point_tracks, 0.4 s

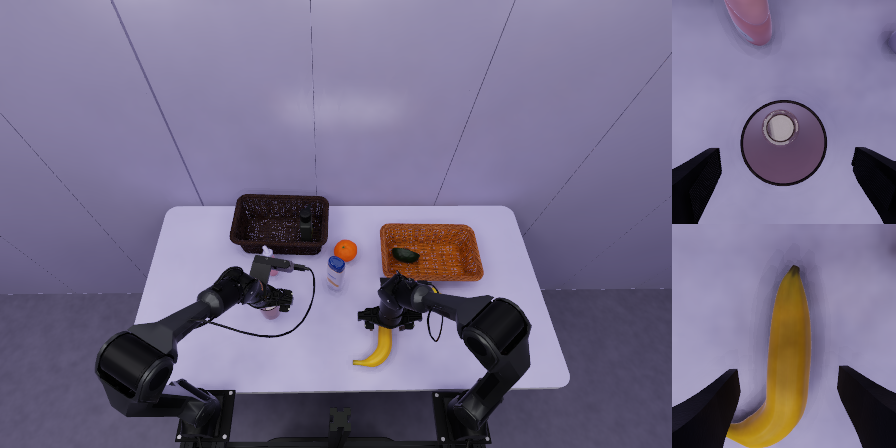R 136 276 1027, -2 56 83, 100 1 1, 74. L -184 198 996, 3 33 94, 98 16 -9, 99. Camera 1057, 2 -56 -83
0: (392.3, 308.9, 0.927)
1: (368.8, 325.4, 1.026)
2: (403.3, 325.8, 1.027)
10: (255.7, 291.8, 0.883)
11: (288.2, 303.1, 0.991)
12: (244.4, 295.3, 1.001)

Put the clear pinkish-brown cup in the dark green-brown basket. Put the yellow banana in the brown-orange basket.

0: (391.1, 313.4, 0.956)
1: (368.1, 328.8, 1.055)
2: (401.9, 329.6, 1.055)
10: (259.3, 293.7, 0.916)
11: (290.0, 304.7, 1.025)
12: (247.4, 296.7, 1.034)
